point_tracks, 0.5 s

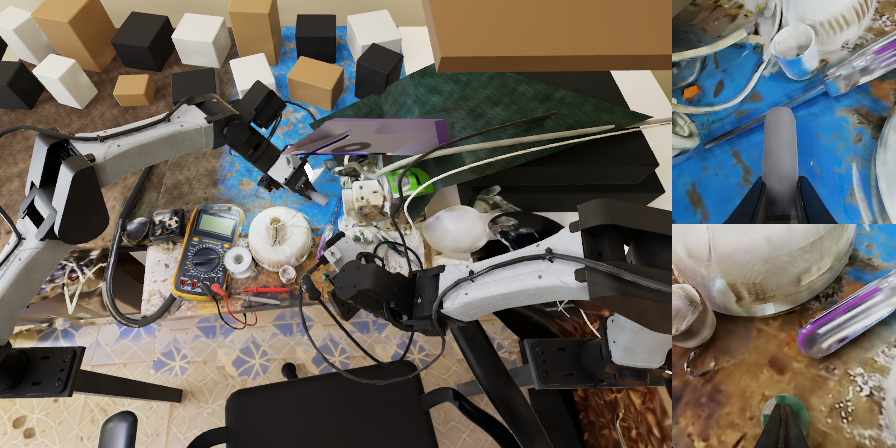R -10 100 696, -57 -11 81, 71 -56 42, 0. L -56 -66 756, 71 56 43, -58 81 -11, 15. Camera 678, 0 -47 -88
0: (372.3, 294.3, 0.598)
1: (326.8, 280.8, 0.692)
2: (334.4, 274.1, 0.700)
10: (262.3, 154.1, 0.704)
11: (303.8, 198.7, 0.754)
12: (313.8, 185.0, 0.758)

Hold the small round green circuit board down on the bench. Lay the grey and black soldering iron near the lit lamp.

0: (372.3, 292.0, 0.590)
1: (324.6, 278.5, 0.681)
2: (332.3, 271.8, 0.690)
10: (265.0, 159.9, 0.716)
11: (308.0, 201.4, 0.762)
12: (313.8, 193.7, 0.765)
